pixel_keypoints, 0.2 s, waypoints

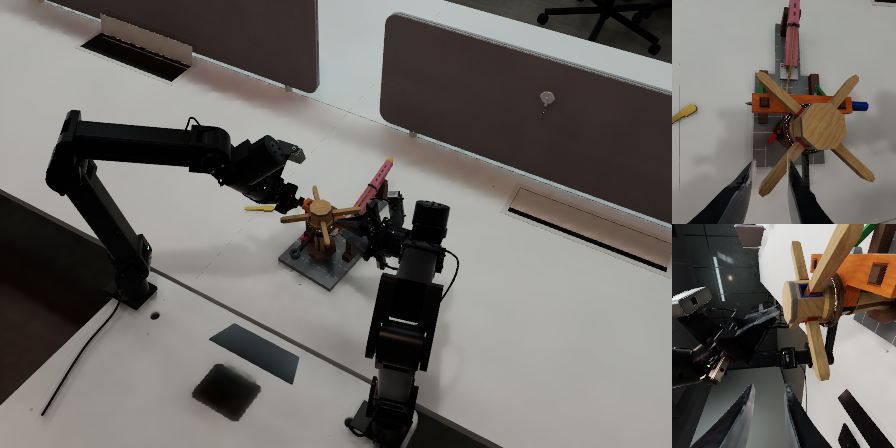R 13 7 1246, -85 -24 46, 15 73 67, 24. L -97 -44 1312, 47 26 85, 78 33 -53, 27. Camera 1125, 0 -67 -74

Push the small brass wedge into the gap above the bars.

R561529500505491499508518502 L426436497463461506440459501
